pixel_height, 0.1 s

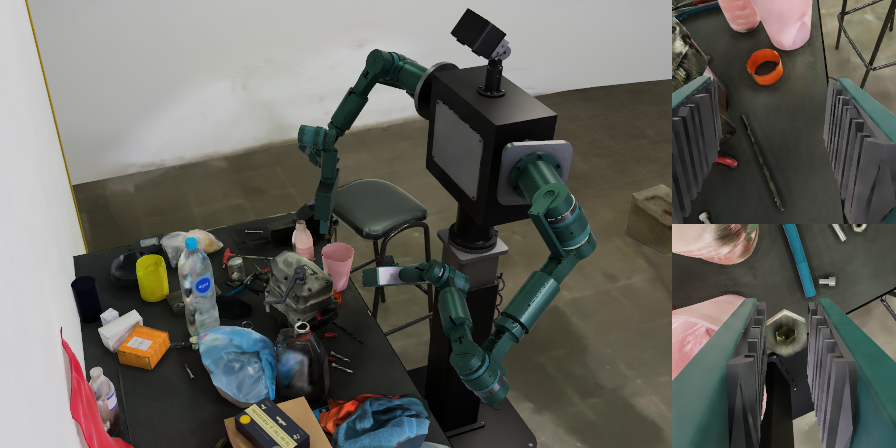R -34 1221 1765, -6 100 2, 16 -1 99, 15. L 106 1186 1478, -37 63 68, 93 20 32, 40. Camera 1391, 0 56 83, 100 0 0

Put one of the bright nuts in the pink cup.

R335240153500510500494 L377279205500500500501
